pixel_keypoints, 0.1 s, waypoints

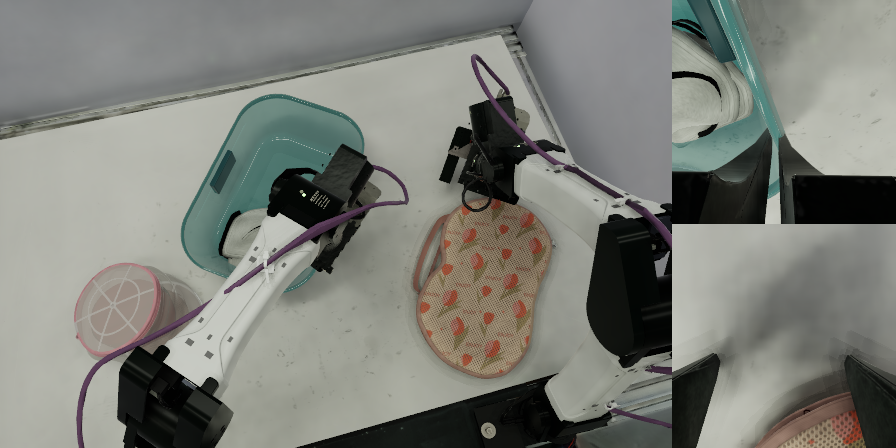R 267 -80 847, 17 -14 97, 94 33 -12, 91. L -35 59 732, 6 19 98, 80 57 -16, 8. Camera 792, 0 -33 -94

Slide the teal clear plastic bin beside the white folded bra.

R648451492612429493667459491 L471540501485561500476551499
